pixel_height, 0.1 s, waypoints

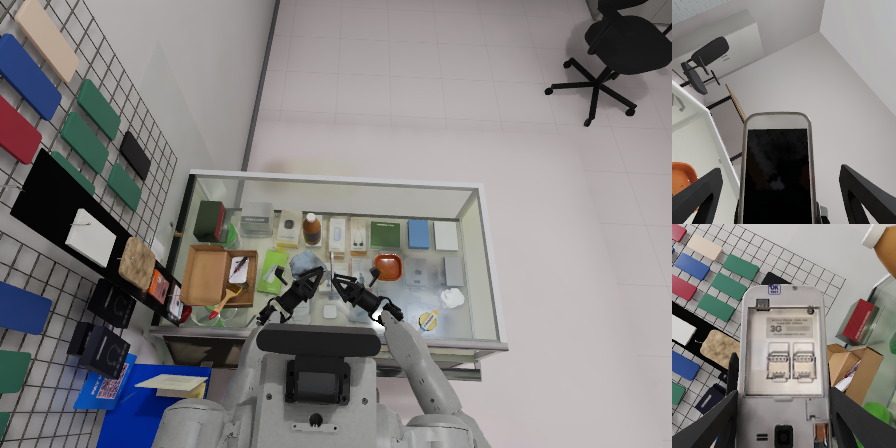R 24 1152 375, -83 -27 49, 1 87 49, 59. L -27 1136 394, 71 -33 62, 3 -87 -50, 78. Camera 1336, 2 90 44, 100 -2 0

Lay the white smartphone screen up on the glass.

R337278193501501502489 L320272199499501499499
